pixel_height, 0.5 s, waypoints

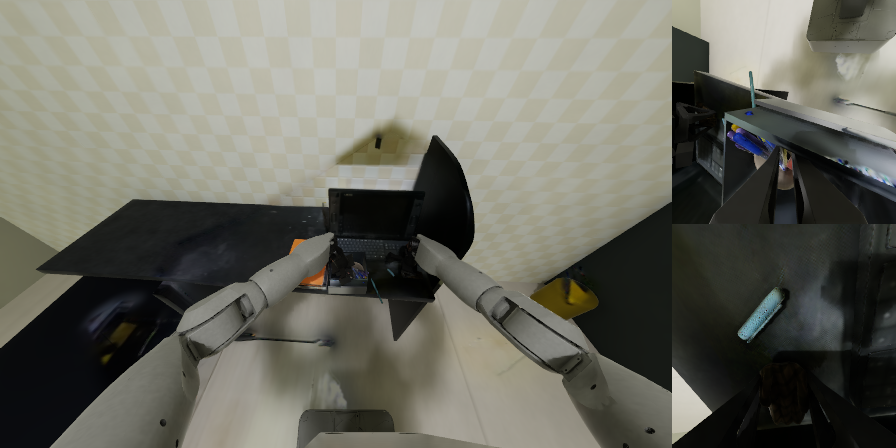R 349 831 510, -1 100 -1, 29 1 96, 46. L 69 757 442, 44 88 -17, -89 41 -18, 14. Base. Camera 843, 0 70 72, 100 0 0

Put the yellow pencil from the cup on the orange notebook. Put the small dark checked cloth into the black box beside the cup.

R405272011501500499496 L351278075500500500501 B500500500
